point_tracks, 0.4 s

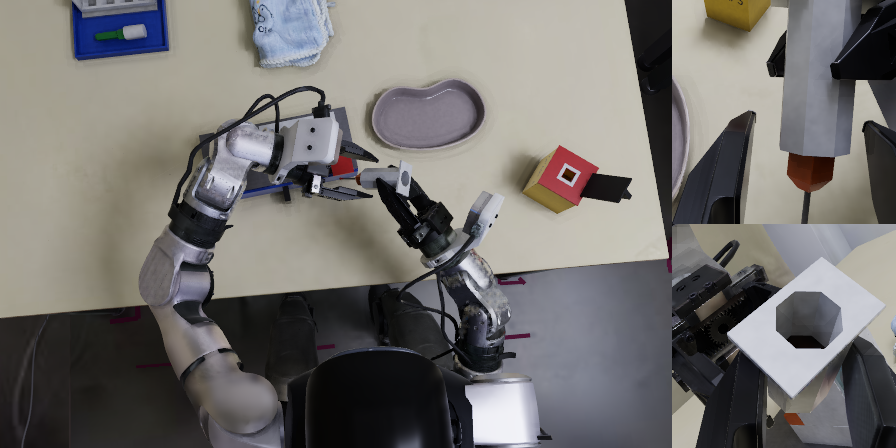R 64 -55 748, -63 -77 -15, 53 -56 64, 26. L 39 -59 758, 91 20 37, -16 98 -13, 42. Camera 921, 0 -15 -99
0: (443.9, 252.8, 0.766)
1: (378.3, 190.3, 0.733)
2: (395.5, 171.7, 0.762)
10: (278.2, 155.5, 0.714)
11: (362.8, 201.8, 0.754)
12: (370.4, 154.5, 0.762)

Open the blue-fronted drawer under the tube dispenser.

0: (453.1, 254.4, 0.760)
1: (397.9, 179.9, 0.742)
2: (406.1, 173.2, 0.755)
10: (247.9, 159.0, 0.702)
11: (339.2, 197.3, 0.744)
12: (341.6, 148.5, 0.753)
